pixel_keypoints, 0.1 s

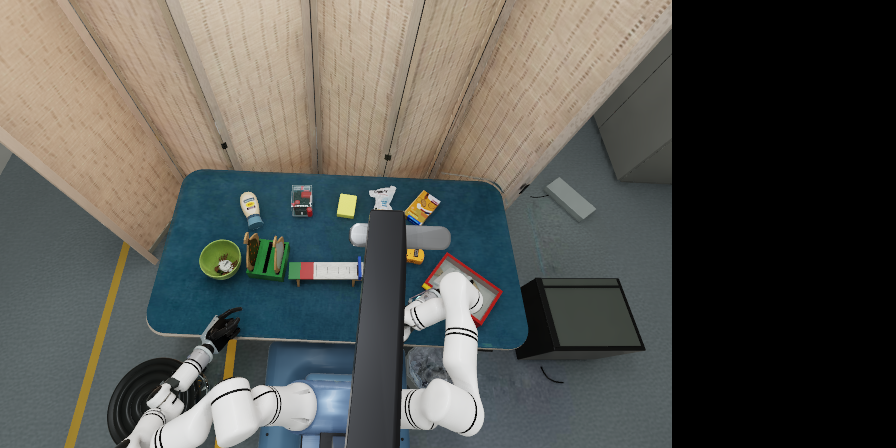R 380 222 1148, 20 40 89, 64 -74 19, 27, tips -31 80 135, -35 122 134, -30 80 72, -46 84 67, -64 89 60. L -315 293 1146, 60 -79 -15, -11 -27 96, 53, tips 35 67 137, 39 135 135, 32 81 72, 49 85 65, 66 90 57. Camera 1297, 2 -45 -89

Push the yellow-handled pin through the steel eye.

R623589496614613495624593497m500500500 L383676500405626504401645496t500500500i500500500m500500500
